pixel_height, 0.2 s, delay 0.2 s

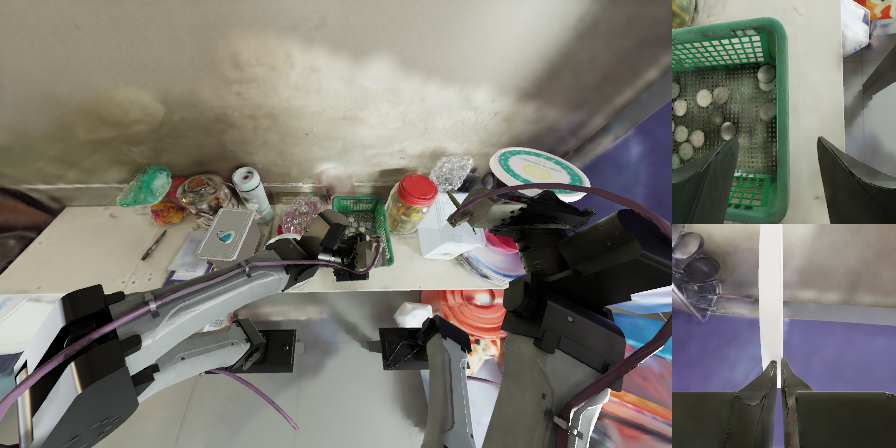R 386 260 234, 32 7 94, 0 -100 8, 2. L 68 510 203, 78 61 16, 1 24 -97, 59. Camera 626, 1 84 55, 100 -1 0

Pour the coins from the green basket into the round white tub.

R544196365500500500498 L364262093500499500501
